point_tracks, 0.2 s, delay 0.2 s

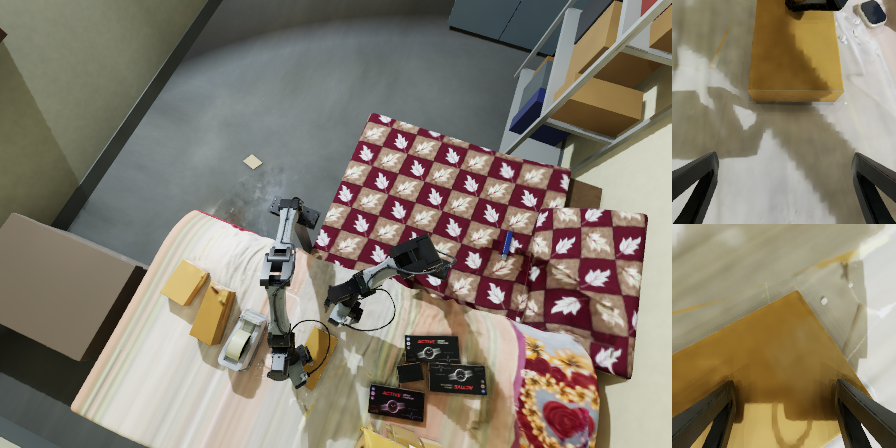R -125 549 1171, 35 71 61, -84 52 -12, 71. L 11 354 1186, -32 76 56, -88 -45 12, 97. Camera 1331, 0 -29 -96
0: (288.9, 354.5, 1.097)
1: (313.2, 361.8, 1.176)
2: (292.7, 375.8, 1.165)
10: (349.6, 296.5, 1.119)
11: (325.4, 308.8, 1.193)
12: (352.4, 323.8, 1.180)

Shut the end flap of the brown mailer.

0: (289.6, 352.8, 1.110)
1: (313.6, 359.2, 1.191)
2: (293.3, 372.7, 1.182)
10: (351.6, 293.5, 1.118)
11: (327.1, 306.2, 1.191)
12: (354.3, 321.2, 1.177)
